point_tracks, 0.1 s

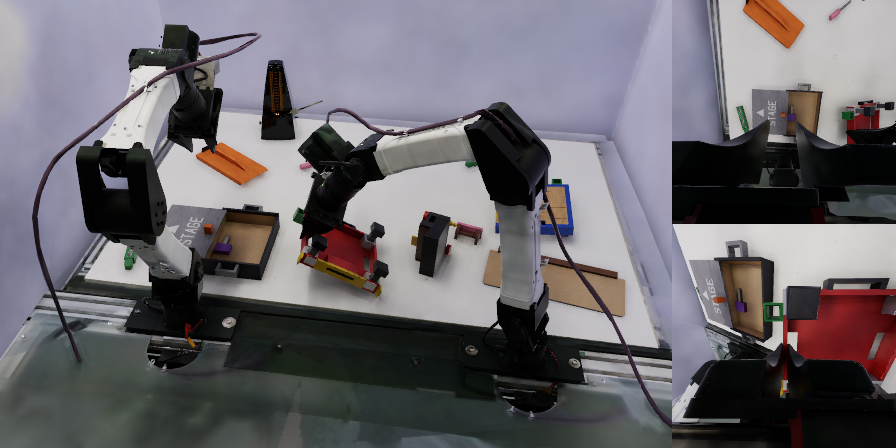R -57 15 1194, -40 37 84, 88 39 26, 6. L -259 -156 1173, 6 21 98, 99 7 -7, 40. Camera 863, 0 -77 -63
0: (331.3, 207.6, 1.093)
1: (300.9, 228.8, 1.191)
2: (312.8, 234.0, 1.197)
10: (182.4, 119.4, 1.056)
11: (216.8, 143.9, 1.171)
12: (186.1, 142.1, 1.176)

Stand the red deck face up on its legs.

0: (328.7, 189.8, 1.082)
1: (293.6, 207.8, 1.177)
2: (302.1, 213.0, 1.183)
10: (182.4, 119.4, 1.056)
11: (216.9, 144.0, 1.171)
12: (186.2, 142.1, 1.176)
